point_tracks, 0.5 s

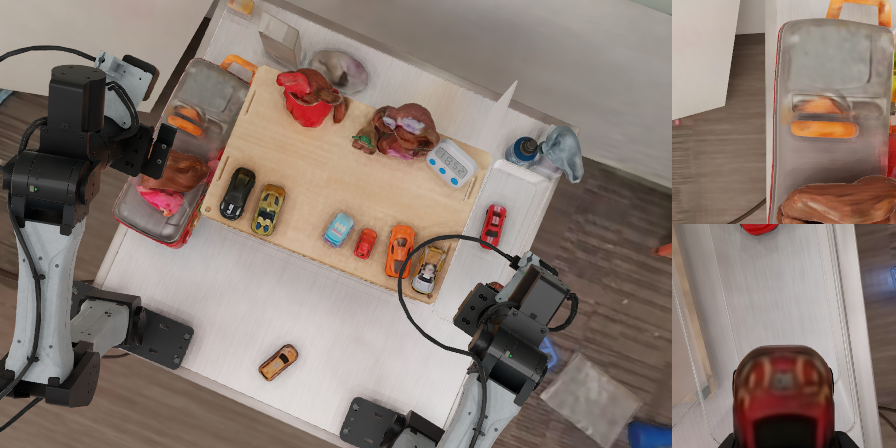R 212 114 1399, 2 -19 98, 83 54 9, 28. L -253 -133 1264, 19 -37 91, 92 39 -4, 98. Camera 1567, 0 -6 -100
0: (501.7, 332.3, 1.281)
1: (475.5, 297.0, 1.397)
2: (504.2, 315.8, 1.401)
10: (93.0, 146.0, 1.155)
11: (176.0, 135.9, 1.262)
12: (89.5, 99.1, 1.266)

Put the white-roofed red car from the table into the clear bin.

0: (497.7, 301.7, 1.331)
1: (476.9, 278.7, 1.449)
2: (489.4, 284.5, 1.450)
10: (93.0, 146.0, 1.155)
11: (176.0, 135.8, 1.262)
12: (89.5, 99.0, 1.266)
